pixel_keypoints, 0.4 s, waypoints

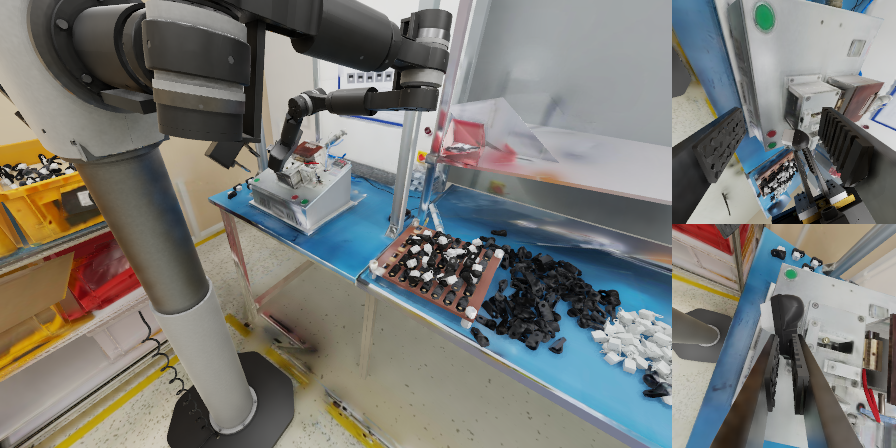R -200 -204 997, -34 38 86, 39 -77 50, 10. L -304 -223 1011, 54 43 73, 47 -87 16, 58. Camera 629, 0 -82 -57

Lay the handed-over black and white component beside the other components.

R442381512435416511437410506 L389373482426390479411421483
